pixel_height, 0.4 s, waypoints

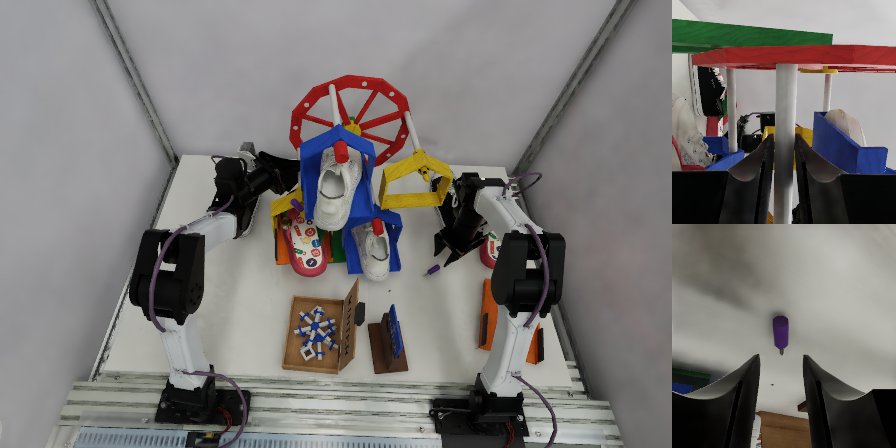R 316 872 498, 1 100 -4, 54 -4 -84, 34. L -63 681 640, 73 -1 68, -4 -100 3, 14. Camera 931, 2 82 57, 100 -3 0

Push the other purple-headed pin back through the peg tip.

R437266035501500501501 L304166250501500500486
